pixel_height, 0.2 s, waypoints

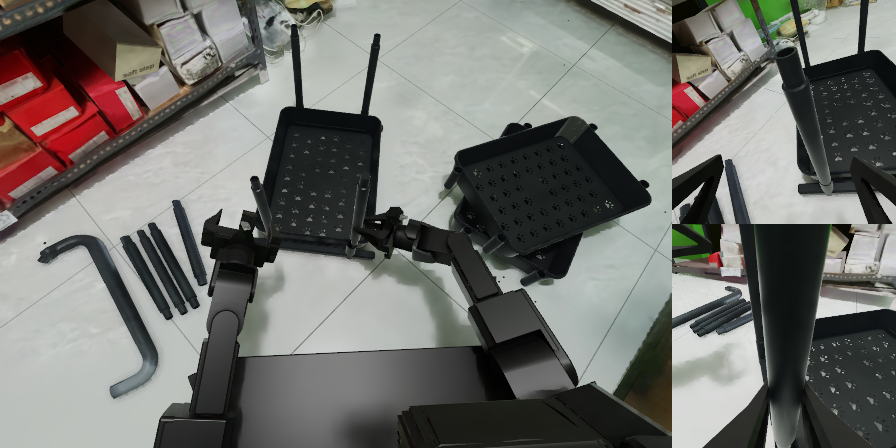R 89 729 349, -90 22 37, 38 1 93, 24. L -160 637 313, -4 34 94, 95 31 -7, 99. Camera 951, 4 90 43, 100 -4 0

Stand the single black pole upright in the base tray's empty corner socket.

R360225221500500500476 L246219315500500500499
